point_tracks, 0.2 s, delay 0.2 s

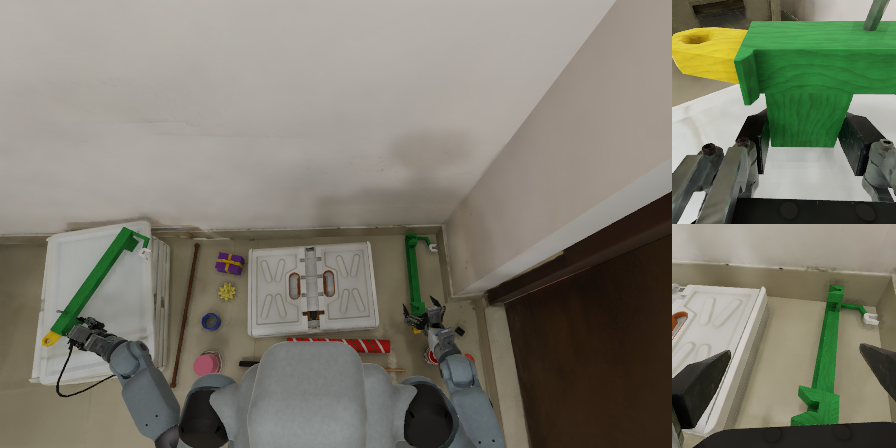R 283 267 1327, -23 -54 81, 96 -24 12, 101. L -856 330 1228, -87 -20 44, 39 -84 38, 46. Camera 1568, 2 -37 -93
0: (431.3, 325.8, 1.230)
1: (400.1, 304.4, 1.320)
2: (432.5, 295.3, 1.334)
10: (94.7, 338.0, 1.175)
11: (79.4, 316.1, 1.241)
12: (66.2, 335.2, 1.216)

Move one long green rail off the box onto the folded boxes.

10: (94.8, 338.3, 1.184)
11: (74.4, 323.0, 1.239)
12: (70.4, 329.0, 1.231)
